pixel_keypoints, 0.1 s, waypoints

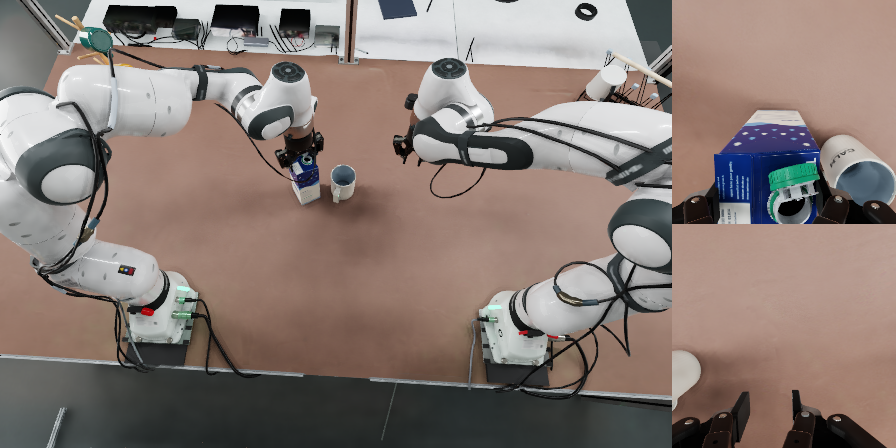R 223 -185 1051, -1 37 93, 98 19 -7, 40. L -102 -180 1080, 0 40 92, 88 -44 19, 70. Camera 1117, 1 -37 -93

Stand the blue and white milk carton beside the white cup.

R585369500568403499585409500 L465376503476405500461415507
